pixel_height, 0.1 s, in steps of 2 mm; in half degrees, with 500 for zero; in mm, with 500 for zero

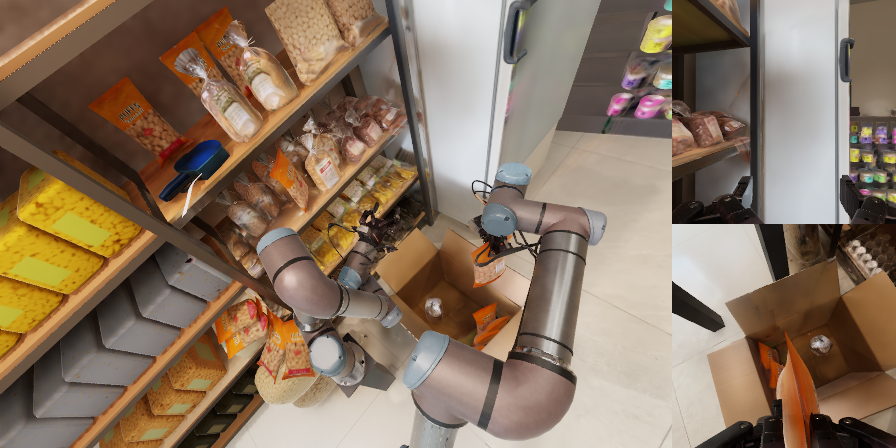R 193 925 430, -15 97 -19, -31 13 94, 19. L -100 819 613, 52 0 86, 86 0 -52, 80. Camera 1802, -29 78 56, 94 35 0

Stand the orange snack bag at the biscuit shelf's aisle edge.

R490250440500500500499 L388207492500500500499
